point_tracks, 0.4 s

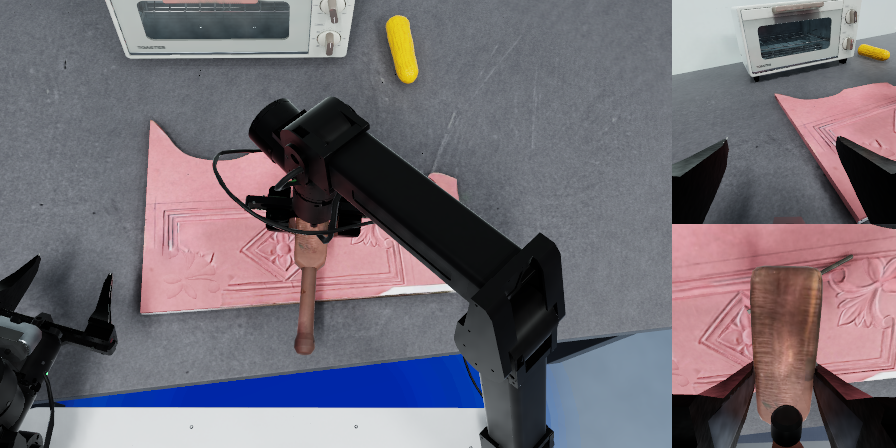R -33 10 817, -9 39 91, 100 8 6, 45. L -329 63 746, 20 -79 58, 96 29 6, 88. Camera 850, 9 -38 -92
0: (317.0, 192.2, 0.707)
1: (288.1, 229.4, 0.815)
2: (335.6, 232.9, 0.819)
10: (23.7, 364.0, 0.676)
11: (114.5, 287.0, 0.749)
12: (29.3, 262.6, 0.743)

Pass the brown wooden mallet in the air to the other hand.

0: (327.0, 181.8, 0.705)
1: (315.7, 217.3, 0.817)
2: (327.0, 226.2, 0.813)
10: (39.0, 348.2, 0.668)
11: (133.2, 283.6, 0.746)
12: (68.1, 252.8, 0.744)
